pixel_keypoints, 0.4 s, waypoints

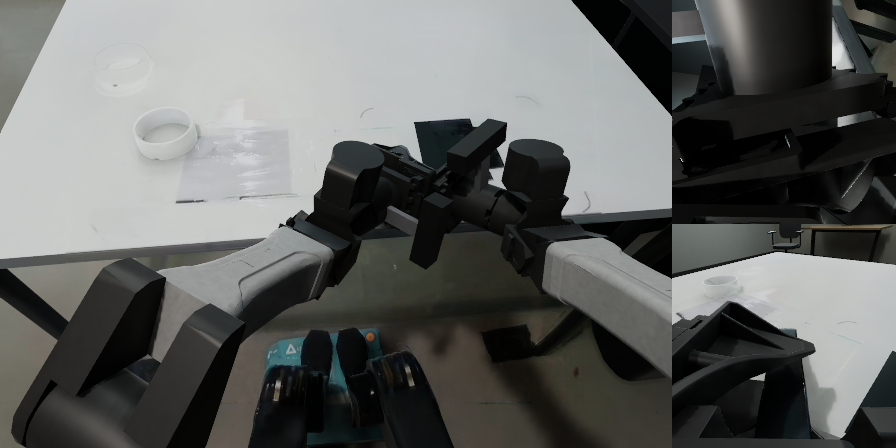R 115 -34 664, -70 -36 62, 70 -54 47, 34. L 91 -89 651, 67 -38 63, -8 81 58, 50. Camera 521, 3 -59 -80

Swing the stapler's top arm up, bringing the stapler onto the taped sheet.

R644510500570472513577462488 L506456502556436492561396513
